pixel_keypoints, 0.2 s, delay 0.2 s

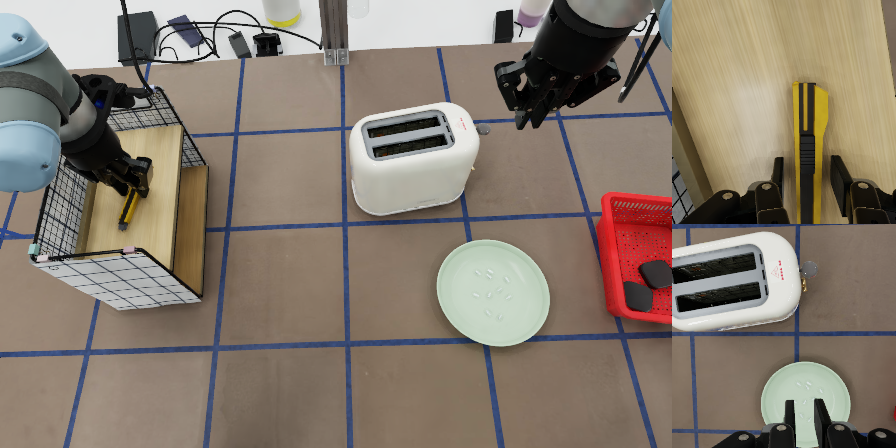R 242 -134 546, 3 40 92, 100 -4 -1, 17. L -348 -60 750, 5 43 90, 99 12 -11, 36. Camera 799, -6 -43 -90

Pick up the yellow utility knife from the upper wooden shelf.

R737230500679342500705340500 L261388504316452503284445504
